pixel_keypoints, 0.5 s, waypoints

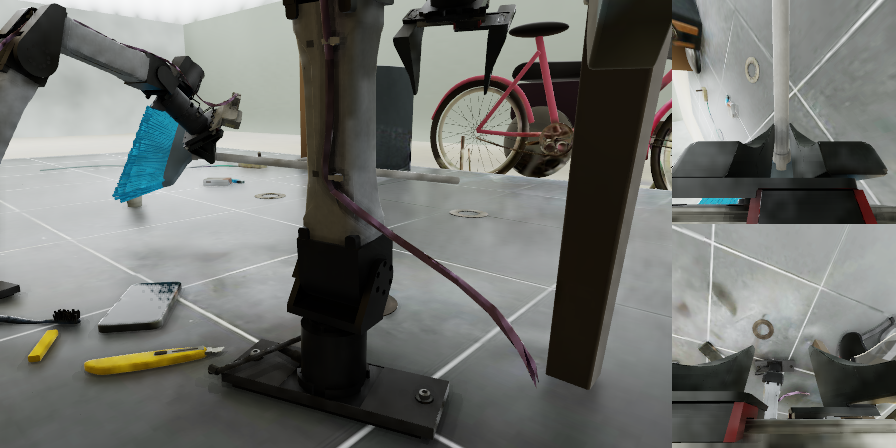R 150 -186 601, 18 78 60, 91 10 -40, 87. L -307 -170 1143, 49 52 70, 3 79 -61, 21. Camera 263, 0 -97 -24

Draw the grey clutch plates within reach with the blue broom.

R610143500 L344352499378406503379398492
